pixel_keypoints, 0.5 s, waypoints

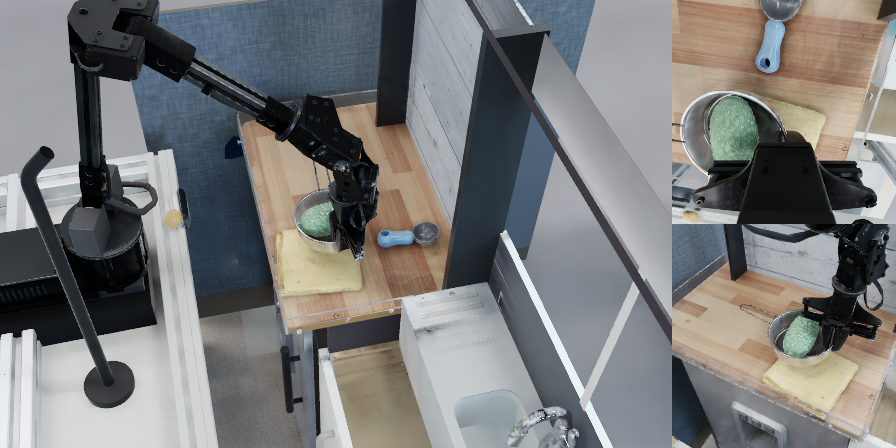R 9 19 1001, -3 60 80, 34 76 -56, 7. Camera 814, 0 -67 -75

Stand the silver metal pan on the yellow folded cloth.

R494460475492543476497562480
